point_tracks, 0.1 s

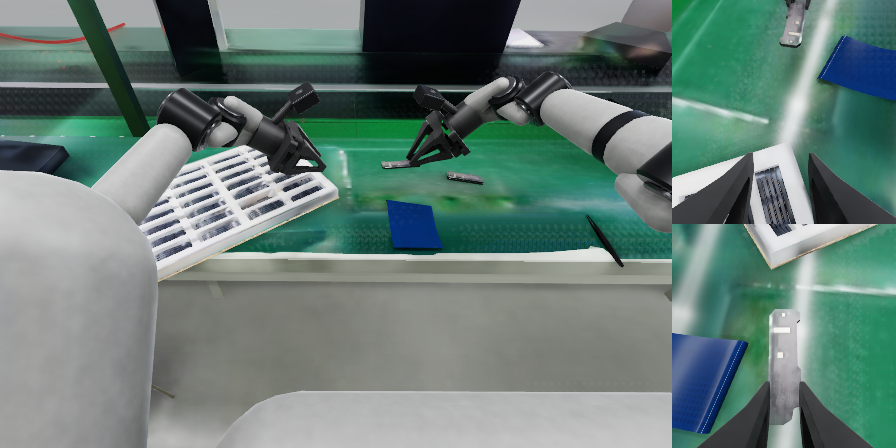R 156 -131 665, -72 55 42, -13 -71 70, 18. L -36 -118 622, 75 27 60, 29 68 -68, 35. Base. Camera 457, 1 -70 -72
0: (466.9, 117.1, 0.614)
1: (416.9, 164.0, 0.652)
2: (411.2, 153.2, 0.678)
10: (260.0, 133.0, 0.550)
11: (320.9, 169.2, 0.603)
12: (313.4, 153.1, 0.640)
base: (0.000, 0.000, 0.000)

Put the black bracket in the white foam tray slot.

0: (455.9, 116.0, 0.612)
1: (406.9, 163.4, 0.649)
2: (401.6, 153.9, 0.672)
10: (267.9, 128.0, 0.552)
11: (328.6, 164.4, 0.603)
12: (321.2, 147.9, 0.641)
